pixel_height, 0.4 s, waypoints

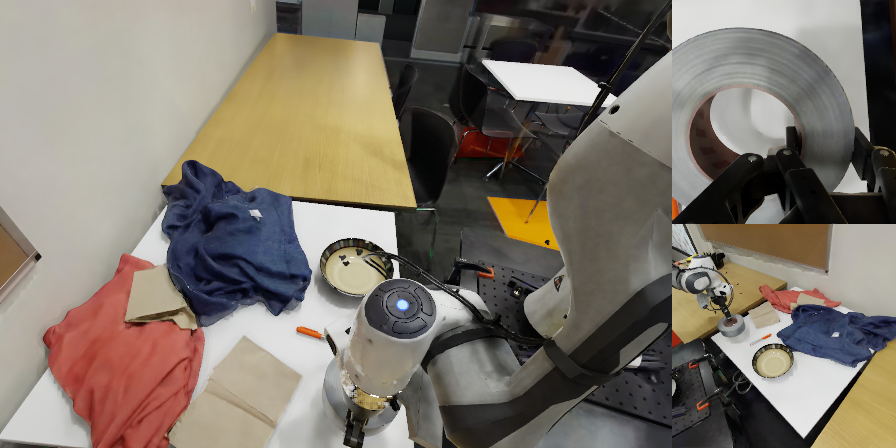R 87 624 189, 0 100 1, -28 1 -96, 41. Camera 734, 6 68 73, 100 -9 0

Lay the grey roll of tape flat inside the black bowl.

R358414122499501499462
